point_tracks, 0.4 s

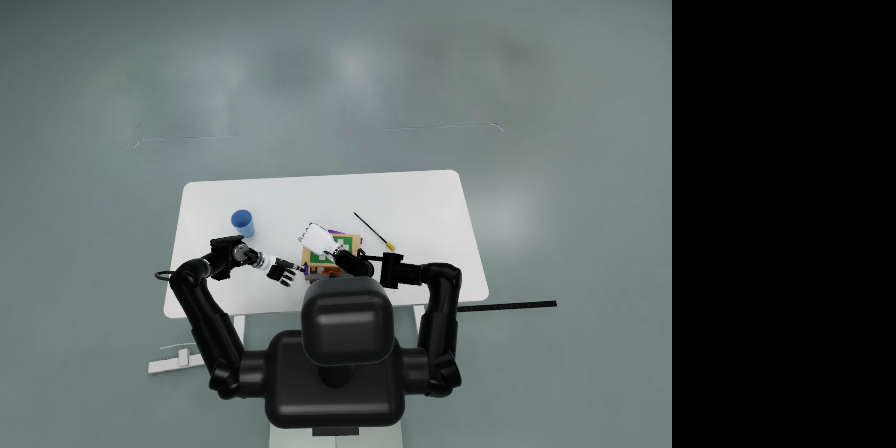R -92 71 1262, -44 31 84, -75 -64 -16, 31, tips -45 121 184, -47 173 203, -49 123 148, -68 130 138, -88 137 128. L -109 161 1258, 100 2 -1, 1 25 97, 17, tips 36 114 189, 39 170 200, 43 125 148, 65 130 140, 85 134 133. Camera 1309, 0 -47 -88
0: (323.7, 234.7, 1.161)
1: (314.8, 249.2, 1.266)
2: (303.6, 240.0, 1.258)
3: (-0.045, 0.121, 0.184)
4: (-0.047, 0.173, 0.203)
5: (-0.049, 0.123, 0.148)
6: (-0.068, 0.130, 0.138)
7: (-0.088, 0.137, 0.128)
10: (269.6, 270.1, 1.259)
11: (304.9, 271.5, 1.276)
12: (303.9, 270.2, 1.240)
13: (0.036, 0.114, 0.189)
14: (0.039, 0.170, 0.200)
15: (0.043, 0.125, 0.148)
16: (0.065, 0.130, 0.140)
17: (0.085, 0.134, 0.133)

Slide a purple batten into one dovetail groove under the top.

0: (323.5, 236.4, 1.165)
1: (315.7, 251.9, 1.270)
2: (303.3, 241.9, 1.262)
3: (-0.045, 0.122, 0.184)
4: (-0.047, 0.172, 0.203)
10: (269.9, 268.8, 1.261)
11: (304.9, 269.8, 1.269)
12: (304.4, 269.0, 1.250)
